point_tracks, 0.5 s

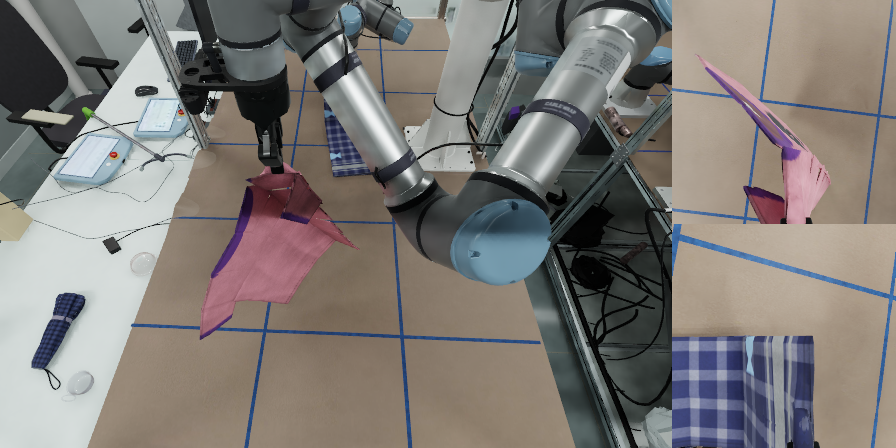R 30 -565 1372, -4 26 96, -11 -96 26, 12. L -100 -101 581, 1 58 81, -7 -81 58, 12. Camera 1001, -1 -58 -81
0: (345.3, 61.4, 1.257)
1: (343.9, 86.4, 1.368)
2: (343.0, 79.6, 1.376)
10: (264.1, 103.3, 0.483)
11: (277.1, 158.1, 0.590)
12: (276.5, 171.4, 0.572)

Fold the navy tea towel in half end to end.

0: (355.1, 100.7, 1.144)
1: (351.9, 120.0, 1.261)
2: (351.3, 114.9, 1.264)
10: (264.1, 103.3, 0.483)
11: (277.0, 160.5, 0.586)
12: (276.6, 168.9, 0.575)
